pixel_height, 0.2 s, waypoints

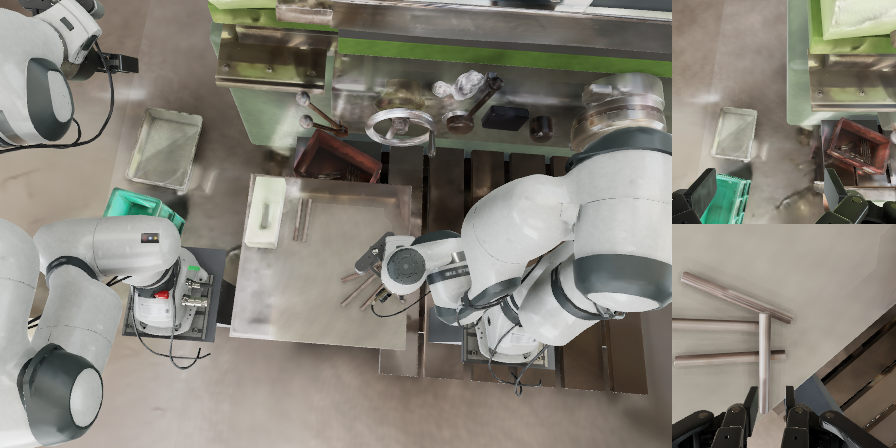R 169 1162 151, 9 100 5, 72 -10 69, 27. L -434 779 528, 4 88 48, 100 0 -8, 89. Camera 1242, 1 97 26, 100 -1 0

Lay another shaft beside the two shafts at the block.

R389281055506501518499
